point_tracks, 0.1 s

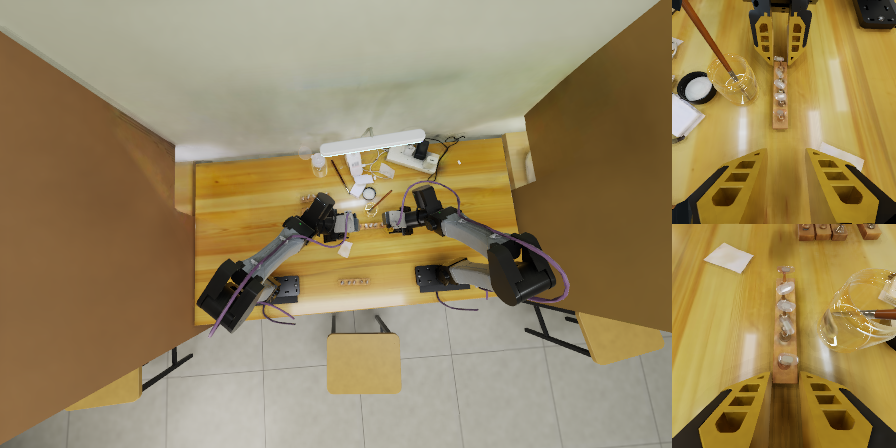R 186 2 888, -71 16 69, -9 -99 13, 20. L 39 13 842, 70 8 71, 8 98 -18, 30. Camera 893, 0 -14 -99
0: (417.2, 218.9, 0.806)
1: (387.2, 229.9, 0.885)
2: (385.9, 219.2, 0.891)
10: (321.6, 225.3, 0.757)
11: (347.8, 234.8, 0.837)
12: (346.6, 220.8, 0.846)

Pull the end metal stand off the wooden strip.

0: (417.8, 218.9, 0.804)
1: (387.8, 228.5, 0.886)
2: (386.9, 221.1, 0.890)
10: (326.2, 223.5, 0.756)
11: (352.5, 232.3, 0.836)
12: (351.1, 218.0, 0.844)
